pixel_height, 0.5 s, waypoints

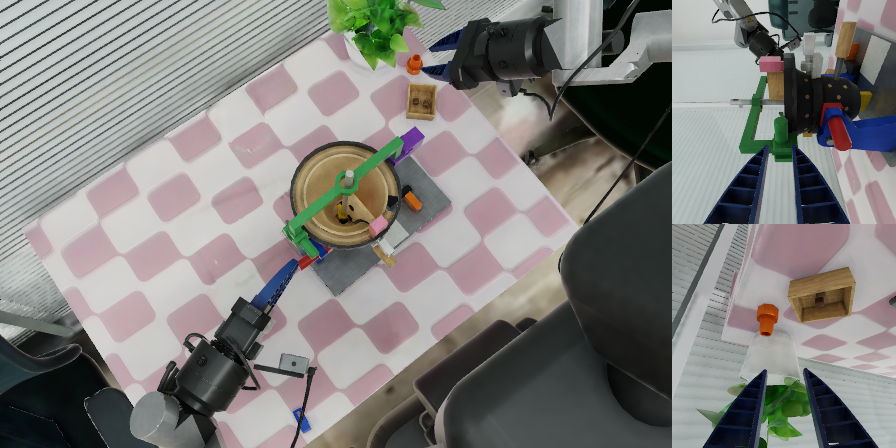R 165 1013 561, -59 75 31, -41 7 -91, 37. L -70 946 176, 56 -1 83, 0 100 1, 23. Camera 1120, 0 97 25, 100 0 0

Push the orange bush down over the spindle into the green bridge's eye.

R431061061497525510501 L289268174500500501499
